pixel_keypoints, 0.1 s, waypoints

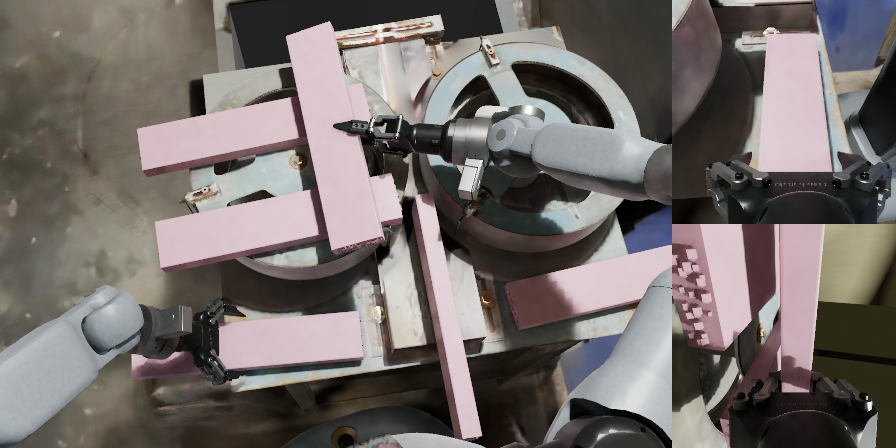R 11 -155 1164, -95 -12 29, -25 -29 -92, 31. L -158 214 1232, 59 23 77, 9 94 -34, 101. Camera 1255, 0 -32 -95

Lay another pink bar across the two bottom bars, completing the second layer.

R576375505509370494506363519 L363670507414734506411629507
